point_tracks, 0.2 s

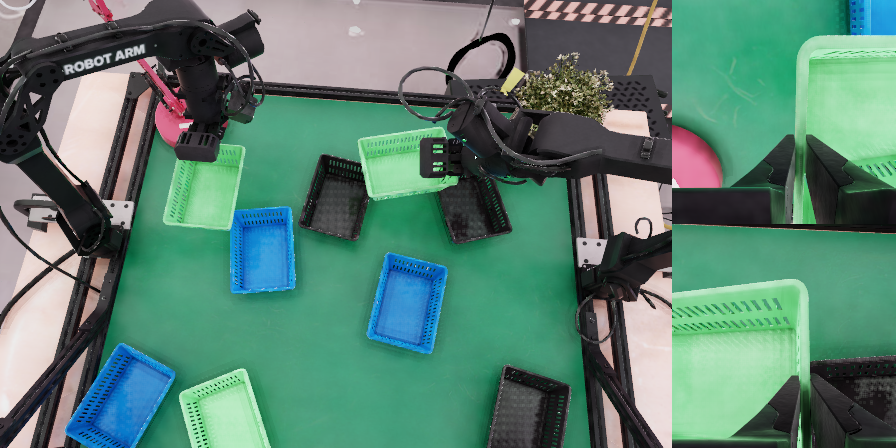R 196 -114 829, -29 -14 95, 96 -7 29, 5. L -210 -136 835, -3 55 84, -9 83 -55, 5. Camera 878, 1 -34 -94
0: (491.8, 158.4, 0.715)
1: (443.7, 157.9, 0.825)
2: (456.5, 157.5, 0.832)
10: (200.3, 91.4, 0.735)
11: (213.1, 150.6, 0.828)
12: (216.4, 140.0, 0.842)

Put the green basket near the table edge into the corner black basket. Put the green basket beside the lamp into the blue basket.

0: (503.7, 171.6, 0.705)
1: (452.1, 171.5, 0.814)
2: (462.3, 170.1, 0.820)
10: (194.4, 104.4, 0.723)
11: (207.8, 161.9, 0.818)
12: (210.8, 153.1, 0.829)
